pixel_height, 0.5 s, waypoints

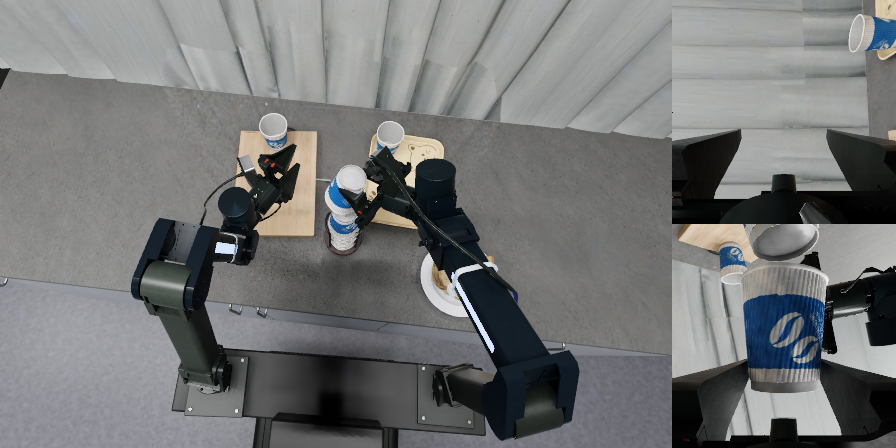R 41 676 322, -77 39 51, -61 -20 -77, 60. L -85 748 414, 57 0 82, 1 100 -1, 82. Camera 1002, 1 94 33, 100 -1 0

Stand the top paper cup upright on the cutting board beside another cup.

R364158310460544580498 L294159254500500500502
